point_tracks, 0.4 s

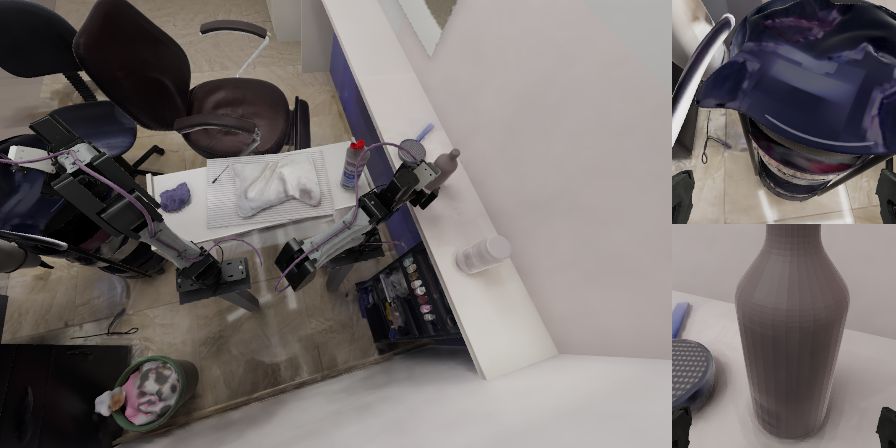R 277 -139 823, 75 -43 51, 60 76 -25, 90. L -771 -122 730, -87 25 42, -13 -95 29, 90. Camera 899, 12 -39 -91
0: (401.7, 193.4, 0.762)
1: (413.8, 166.3, 0.837)
2: (438.3, 191.8, 0.810)
10: (74.2, 164.6, 0.679)
11: (57.6, 161.9, 0.746)
12: (50.4, 198.0, 0.714)

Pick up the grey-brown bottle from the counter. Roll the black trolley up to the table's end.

0: (404.6, 195.3, 0.804)
1: (418.5, 166.9, 0.866)
2: (442.1, 191.6, 0.838)
10: (84.8, 174.8, 0.721)
11: (54.5, 169.8, 0.761)
12: (66.1, 206.7, 0.763)
